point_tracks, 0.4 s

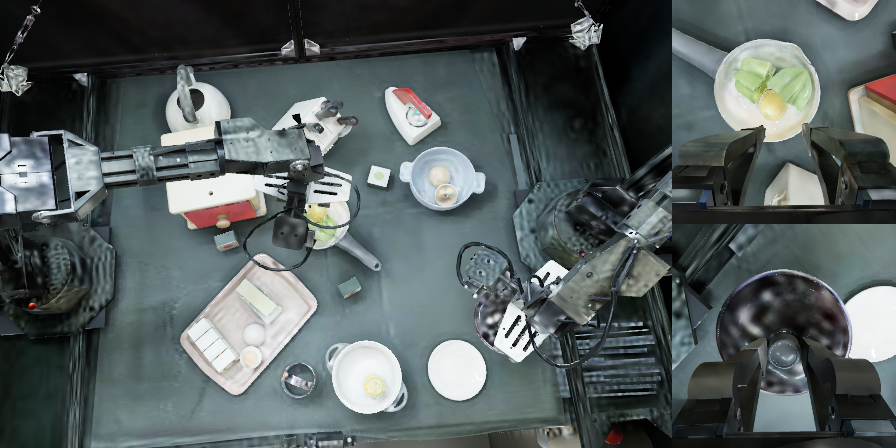R 289 151 795, 3 25 97, -62 76 -18, 25. L -49 -44 869, 0 28 96, -99 -14 4, 32. Camera 909, -1 -27 -96
0: (544.2, 312.0, 0.679)
1: (524.3, 307.0, 0.799)
2: (508.4, 329.6, 0.791)
10: (303.3, 172.9, 0.754)
11: (293.2, 196.7, 0.870)
12: (322.5, 200.7, 0.868)

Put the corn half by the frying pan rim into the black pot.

0: (544.2, 312.1, 0.679)
1: (519.9, 313.3, 0.797)
2: (512.9, 323.2, 0.793)
10: (302.3, 169.8, 0.754)
11: (292.1, 194.1, 0.870)
12: (320.9, 198.2, 0.869)
